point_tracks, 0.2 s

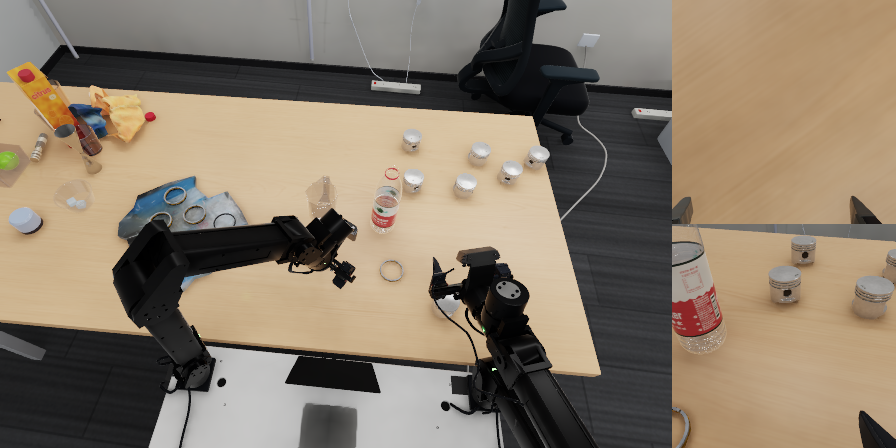R 260 79 843, -19 -61 77, 98 -14 13, 87. L -14 93 914, 25 23 94, 78 53 -33, 72. Camera 867, 1 -54 -84
0: (481.9, 302.6, 0.751)
1: (432.2, 263.9, 0.836)
2: (478.7, 256.4, 0.850)
10: (314.7, 255.7, 0.801)
11: (345.3, 274.5, 0.898)
12: (315.3, 252.4, 0.929)

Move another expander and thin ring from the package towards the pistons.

0: (477.2, 299.7, 0.750)
1: (426.3, 265.7, 0.840)
2: (472.3, 256.2, 0.854)
10: (299.7, 255.1, 0.797)
11: (332.1, 270.5, 0.898)
12: (299.8, 251.3, 0.925)
